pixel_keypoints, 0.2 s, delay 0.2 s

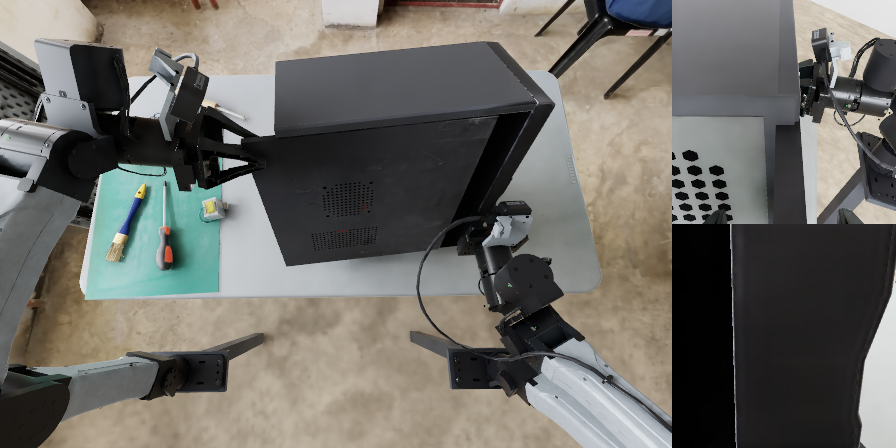R 273 -35 576, -1 -88 48, 100 -5 -8, 30. L -107 -95 400, 97 4 24, 11 79 -60, 37. Camera 711, 0 -26 -97

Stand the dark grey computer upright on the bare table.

R659561500637472498648472502 L332392533428428531429383533
